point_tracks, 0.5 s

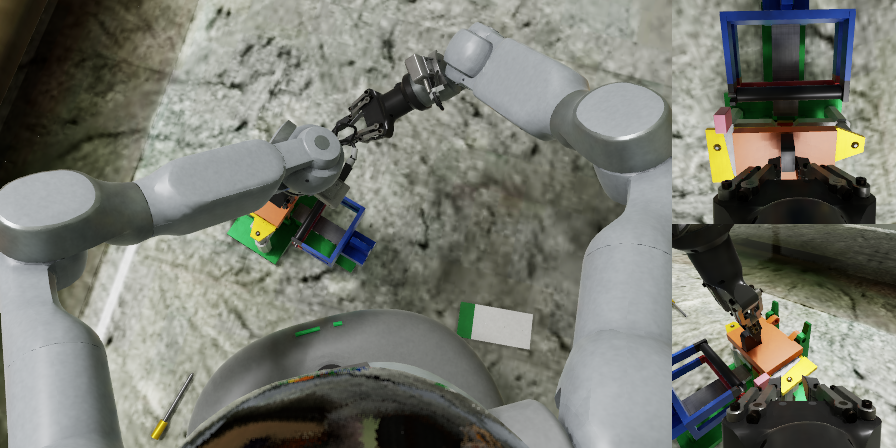R -3 -156 1115, -77 37 52, -30 -93 23, 23. L -102 -60 1135, -22 10 97, -53 82 -20, 14. Camera 1261, 0 -24 -97
0: (386.8, 108.8, 1.052)
1: (337.7, 150.0, 1.110)
2: (330.8, 129.1, 1.120)
10: (291.2, 181.3, 1.019)
11: (277.0, 199.4, 1.132)
12: (286.9, 184.8, 1.139)

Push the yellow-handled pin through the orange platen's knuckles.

0: (386.9, 108.7, 1.052)
1: (337.8, 149.9, 1.110)
2: (330.8, 128.9, 1.120)
10: (291.5, 181.1, 1.015)
11: (275.0, 202.5, 1.127)
12: (289.3, 181.4, 1.137)
